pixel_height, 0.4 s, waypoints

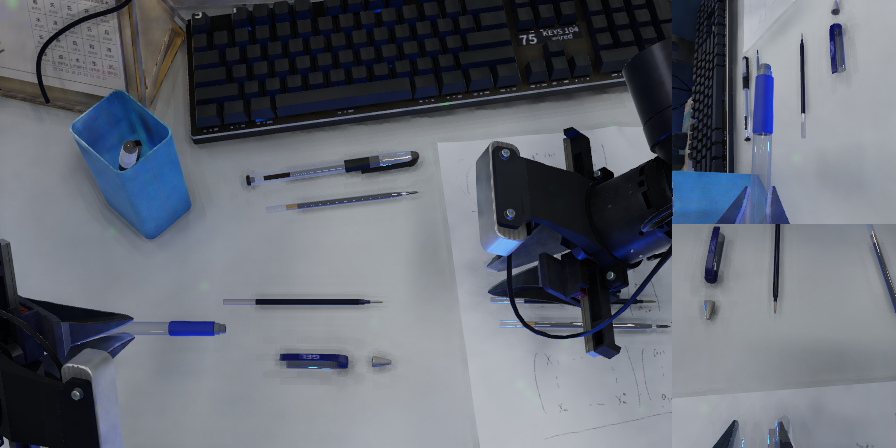R 88 663 355, -70 72 1, 3 1 100, 18. L -186 617 295, 68 47 56, -2 78 -63, 9. Camera 715, -5 85 52, 100 6 0

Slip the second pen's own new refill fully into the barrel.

R344280040501500495501 L115333097501501501491
